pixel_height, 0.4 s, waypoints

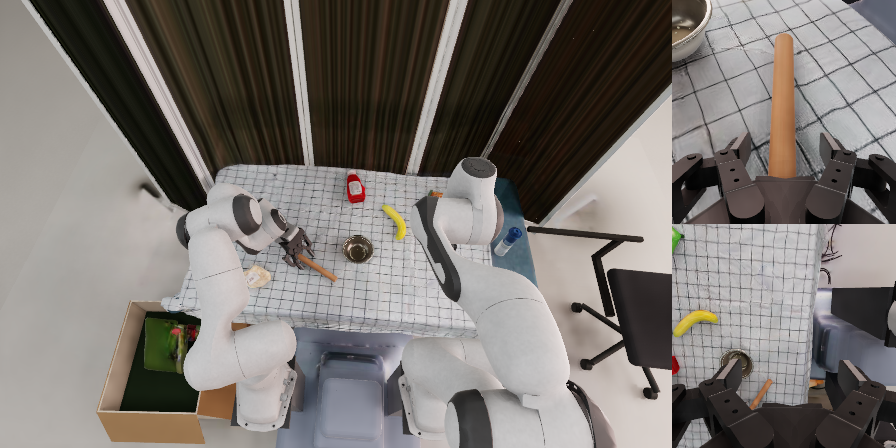R 281 938 477, -1 100 -1, -5 -1 -100, 85. L -139 1415 635, 53 76 -37, -56 -1 -83, 62. Camera 1440, -1 87 50, 100 1 0

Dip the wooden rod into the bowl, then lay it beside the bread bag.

L307260026501500499501
